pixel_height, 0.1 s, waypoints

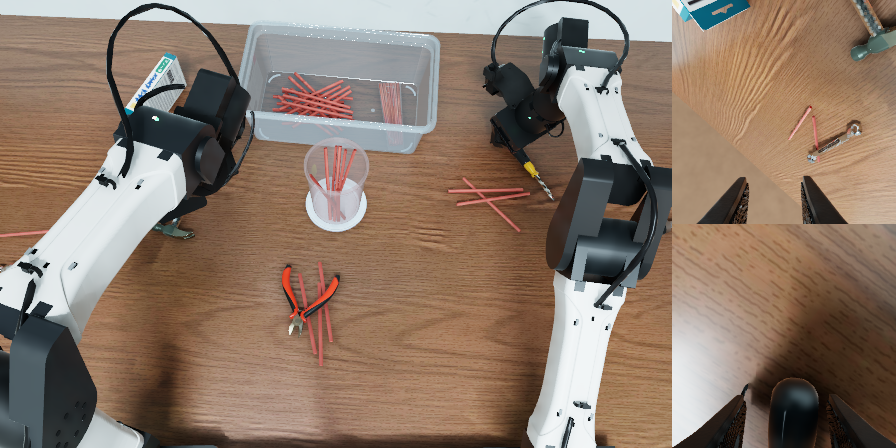R 287 839 535, -17 96 23, 83 1 56, 41. L -245 674 362, -56 75 34, 31 58 -76, 25. Camera 858, 0 91 40, 100 0 0

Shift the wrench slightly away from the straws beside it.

R512122054501500500501 L119193173519452468503
